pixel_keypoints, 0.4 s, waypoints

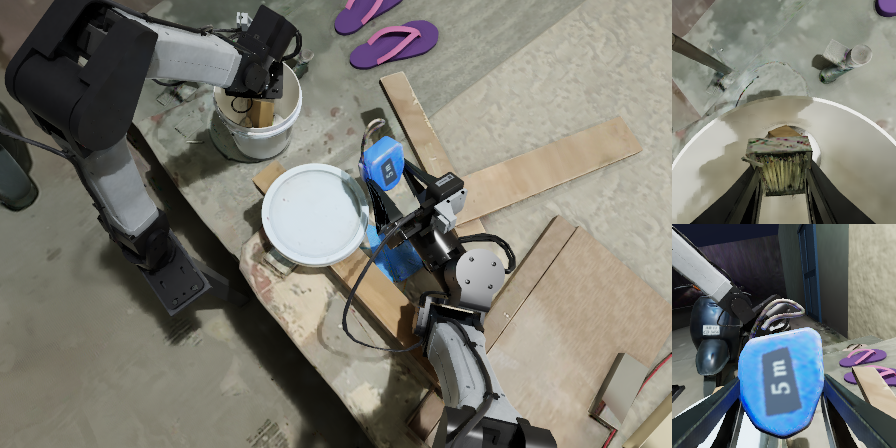R 77 -68 618, -54 -83 14, 82 -49 30, 58. L -157 -284 849, -13 -28 95, 99 2 14, 34. Camera 744, 1 -27 -96

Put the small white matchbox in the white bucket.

R601534500544439510563421490 L421294539435288529411289531
